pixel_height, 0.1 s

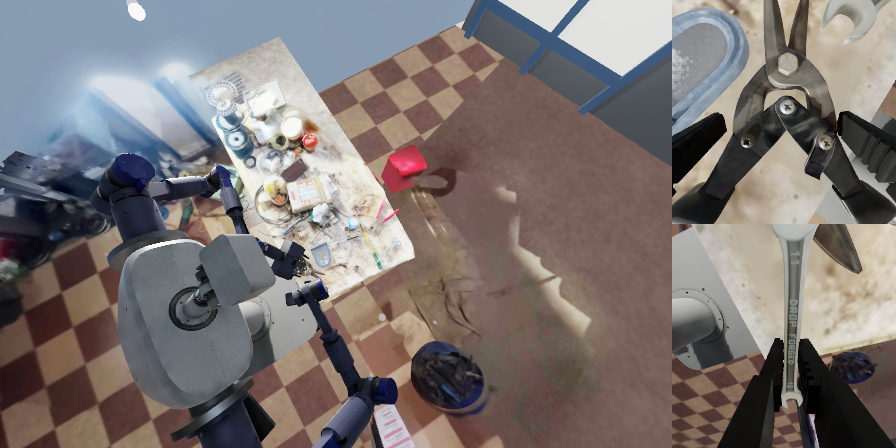R -94 1095 -20, 7 100 2, 98 -7 17, 10. L -143 1124 99, 47 86 -20, -40 1 -92, 81. Camera 1144, 1 97 25, 100 -1 0

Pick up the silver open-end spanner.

R312295049500504499490 L302266017496500490501
